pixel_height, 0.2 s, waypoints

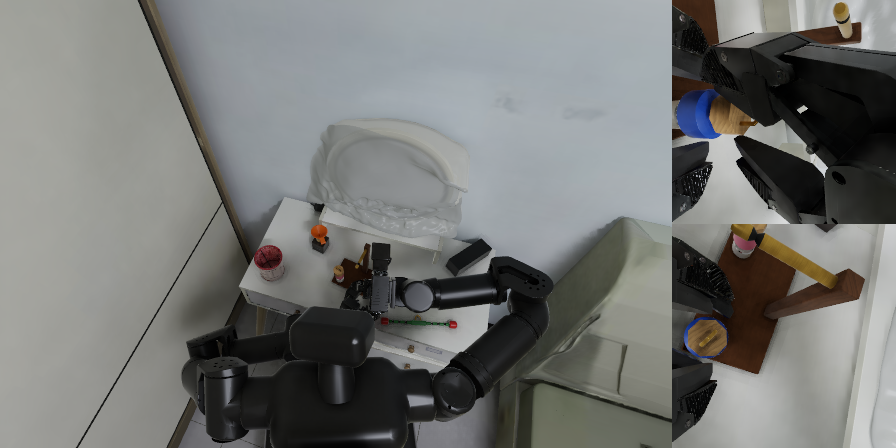R 105 1099 525, 5 87 49, 99 0 -10, 46. L 105 1137 533, 57 25 79, 81 2 -59, 56. Camera 1175, -1 82 57, 100 2 0

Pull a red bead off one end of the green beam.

R376286077500500500501 L375289042500500498501
